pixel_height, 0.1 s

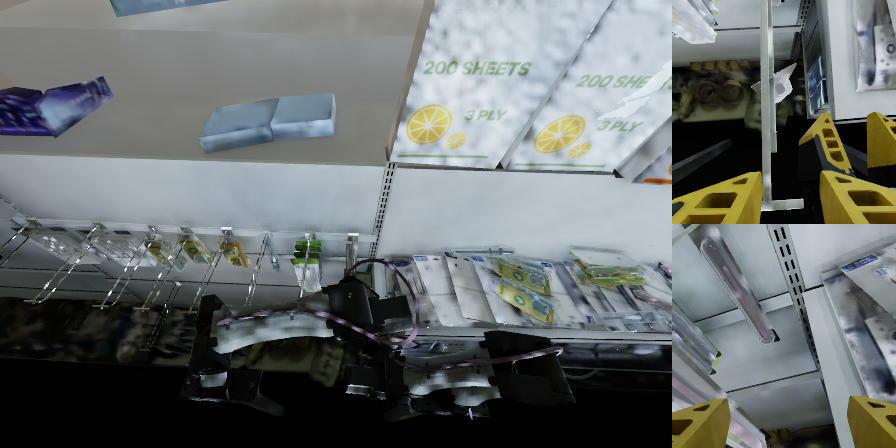R 123 774 254, 0 32 95, 95 28 -10, 57. L 50 651 235, 7 90 43, 100 -4 -9, 27. Camera 882, 0 79 62, 100 -1 0

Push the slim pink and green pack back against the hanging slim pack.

R393317124493511505495 L351312209495496506499
